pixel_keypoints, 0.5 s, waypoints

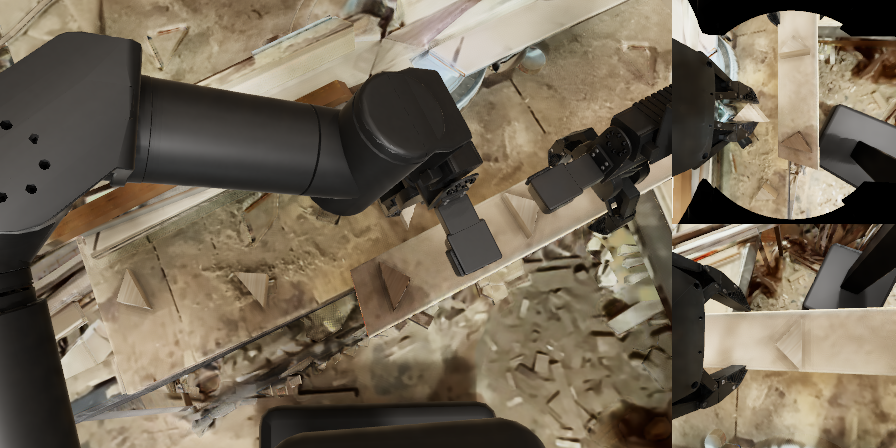R 350 -43 837, 6 29 96, -45 -85 28, 96. L 97 -32 764, 1 19 98, -90 42 -7, 35. Camera 846, -6 -28 -96

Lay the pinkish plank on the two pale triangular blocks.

R799439489782524493744442487 L620432570593472561615459558
